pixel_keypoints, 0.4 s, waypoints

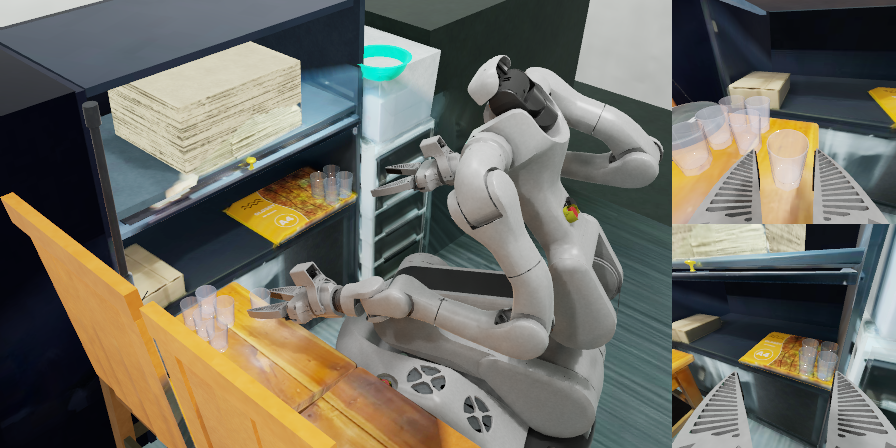R 127 -117 2100, -86 13 49, 36 -52 77, 119. L -179 193 1858, -78 10 62, 50 -49 71, 73. Camera 1256, 0 -83 -56

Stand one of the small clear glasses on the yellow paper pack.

R586426500538454502553420499 L464616502437603500417633503
